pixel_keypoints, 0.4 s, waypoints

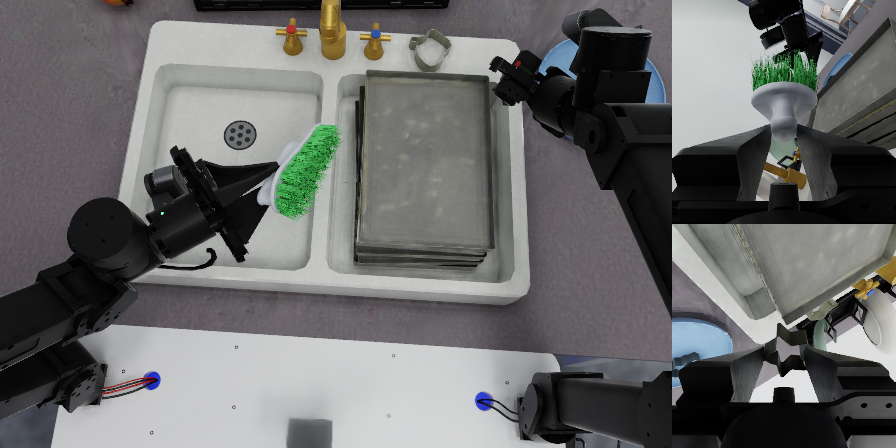R 236 -178 744, -20 -41 89, -83 -41 -37, 40. L -71 -53 648, 87 -48 12, 25 64 73, 23. Camera 816, 1 -31 -95

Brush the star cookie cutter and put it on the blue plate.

R751251581729292569721274601 L343506502440439488434421514
